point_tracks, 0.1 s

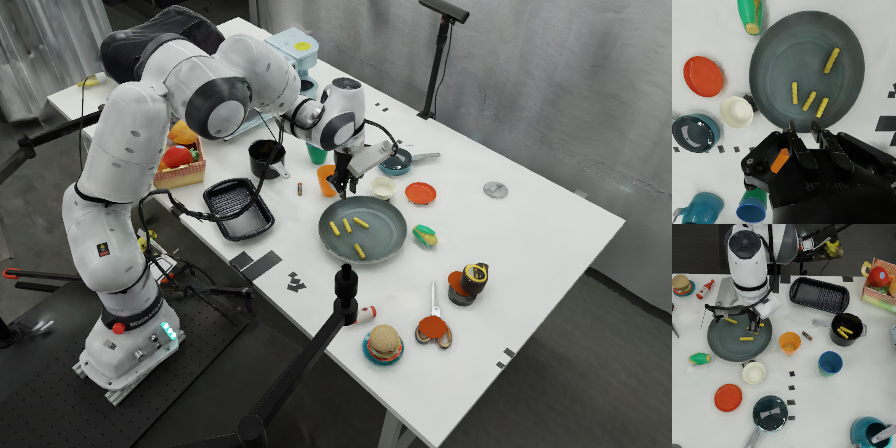R 33 -89 1443, 2 69 72, -72 51 -47, 34. Camera 1110, 0 -68 -74
0: (347.6, 158.5, 1.356)
1: (354.6, 187.6, 1.455)
2: (340.9, 196.9, 1.430)

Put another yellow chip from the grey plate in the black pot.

0: (359.2, 168.5, 1.354)
1: (364.2, 196.2, 1.455)
2: (351.5, 206.1, 1.429)
